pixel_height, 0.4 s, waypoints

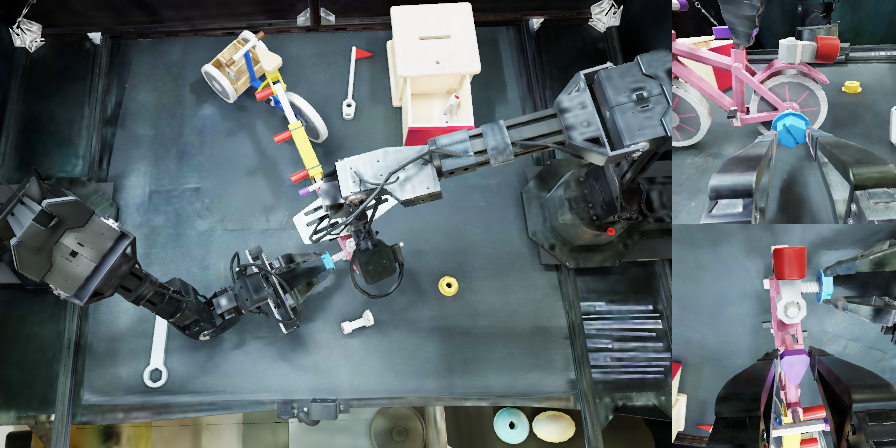R 1 790 254, -4 100 6, -90 -1 -43, 23. L -31 873 206, 90 -2 44, 44 6 -90, 24. Camera 914, -1 95 30, 100 1 0

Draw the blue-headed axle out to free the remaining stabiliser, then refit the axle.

R342223124500500501477 L329261042501500501476
